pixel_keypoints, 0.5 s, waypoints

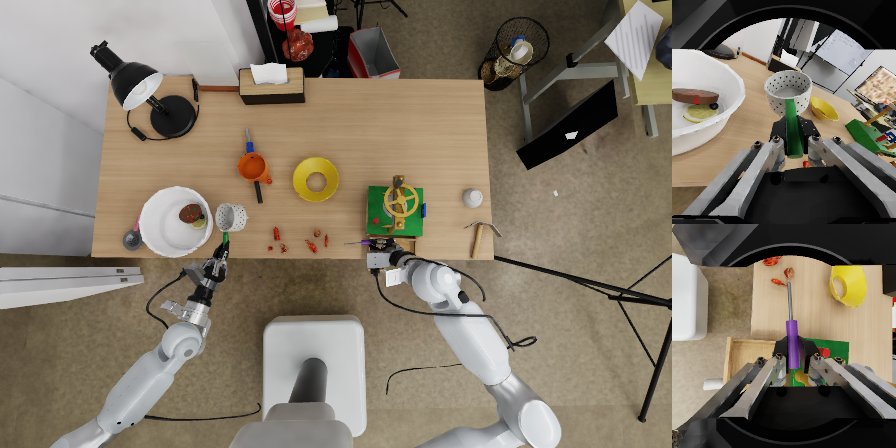R 108 59 1014, -41 -25 88, -3 -96 -29, 16. L -336 60 996, 26 -87 41, 86 2 -51, 16. Camera 1127, 0 -13 -99

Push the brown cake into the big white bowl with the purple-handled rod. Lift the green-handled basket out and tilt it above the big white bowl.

R586549529564542528564533537 L382585501402534523395532509
